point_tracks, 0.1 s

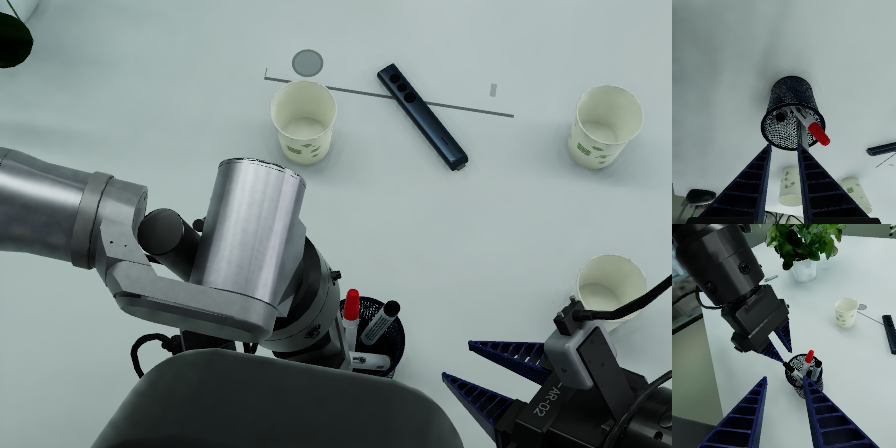R 108 116 878, -76 -32 56, 62 -61 50, 38. L -3 111 1007, 18 33 93, -21 -91 36, 28. Camera 1140, 0 -35 -94
0: (595.1, 424.6, 0.811)
1: (445.5, 387.1, 0.864)
2: (484.3, 340.3, 0.893)
10: (307.4, 308.2, 0.896)
11: (327.6, 316.3, 1.016)
12: (338.3, 364.0, 0.998)

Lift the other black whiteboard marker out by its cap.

0: (595.3, 424.5, 0.811)
1: (445.5, 387.2, 0.864)
2: (484.6, 340.1, 0.893)
10: (312.2, 312.7, 0.892)
11: (322.8, 320.0, 1.013)
12: (334.5, 368.2, 0.997)
